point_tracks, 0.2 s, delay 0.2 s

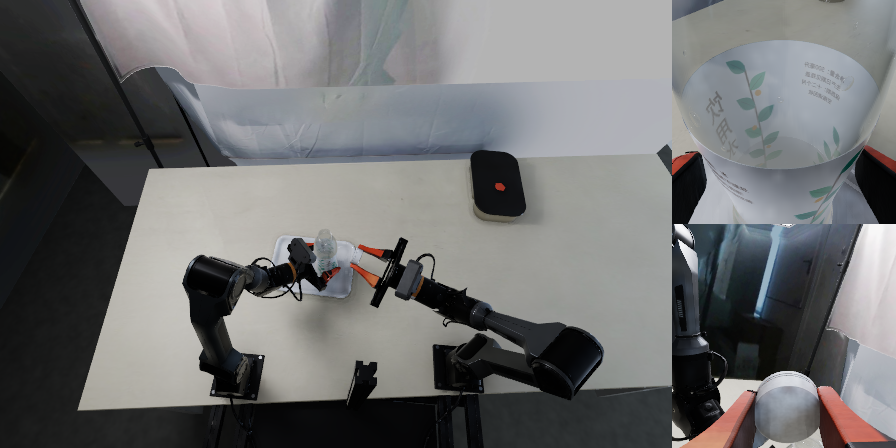R 55 77 796, -90 -43 7, 44 -88 18, 38. L -31 100 1034, 73 -25 64, 60 69 -42, 91. Camera 1020, 0 -51 -86
0: (409.7, 282.3, 0.788)
1: (355.0, 270.3, 0.791)
2: (366.1, 246.8, 0.801)
10: (291.8, 272.3, 0.958)
11: (336.7, 272.7, 1.011)
12: (314.4, 244.9, 1.057)

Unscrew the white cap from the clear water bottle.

0: (409.7, 282.3, 0.788)
1: (358.7, 262.5, 0.794)
2: (362.5, 254.5, 0.798)
10: (286.8, 274.2, 0.947)
11: (332.4, 274.6, 1.001)
12: (309.6, 246.4, 1.047)
